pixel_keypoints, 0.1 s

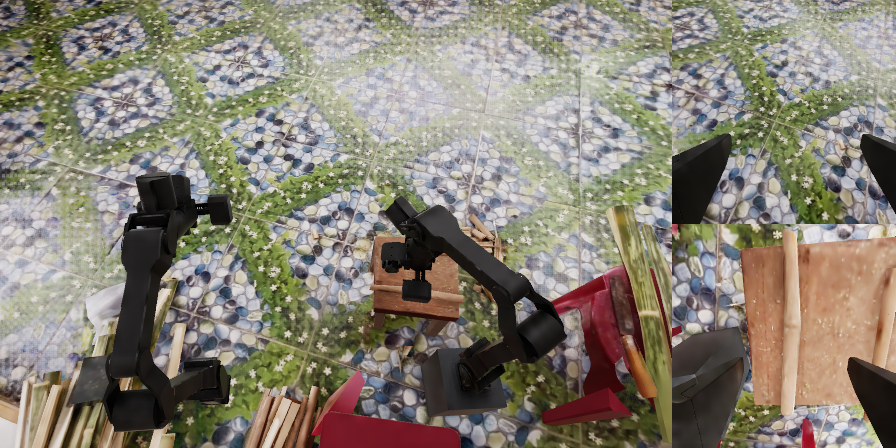R 190 122 921, 3 50 86, 14 -86 49, 68. L -314 -49 849, -2 -35 94, 100 -7 -1, 86. Camera 1241, -2 -51 -86

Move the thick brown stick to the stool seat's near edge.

done
